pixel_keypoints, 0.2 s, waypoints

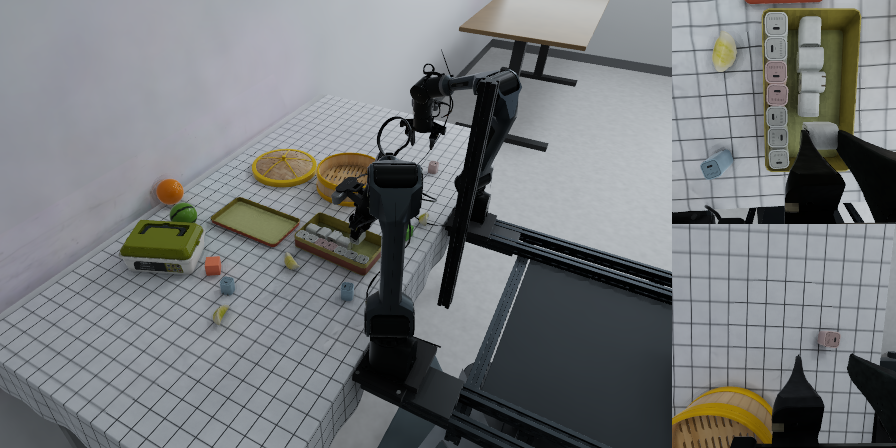R 282 -263 1596, 14 59 79, 90 25 -35, 54. L 59 17 1282, -27 66 70, 54 -50 68, 34. Camera 875, 1 -79 -61

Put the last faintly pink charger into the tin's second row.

R596345510586382511608393505 L537460497526501495518513501
